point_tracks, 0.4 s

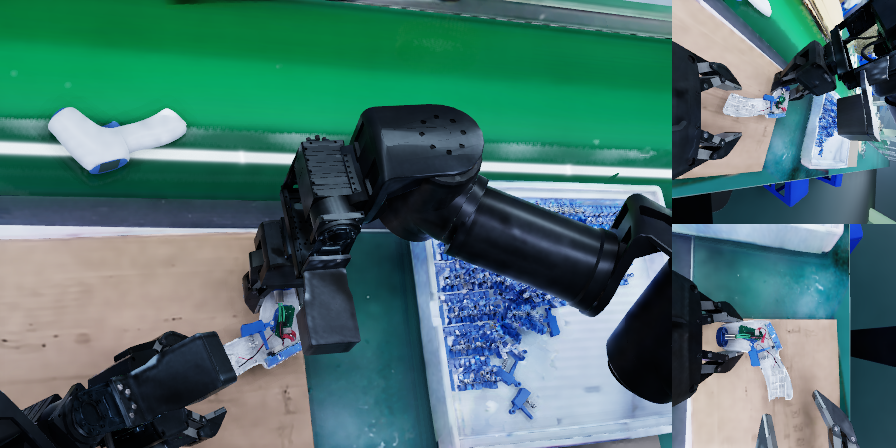R -66 83 849, -27 53 80, -94 1 -33, 44. L -141 161 762, 38 0 92, 42 89 -17, 67. Camera 856, 32 -32 -89
0: (303.5, 242.7, 0.753)
1: (305.3, 295.8, 0.860)
2: (250.4, 298.0, 0.839)
10: (121.8, 409.4, 0.651)
11: (214.5, 422.2, 0.755)
12: (181.5, 342.8, 0.770)

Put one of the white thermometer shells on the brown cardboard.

0: (288.4, 258.6, 0.772)
1: (275.7, 308.1, 0.873)
2: (259.0, 310.2, 0.866)
10: (121.2, 409.7, 0.652)
11: (213.7, 422.1, 0.755)
12: (181.0, 343.3, 0.770)
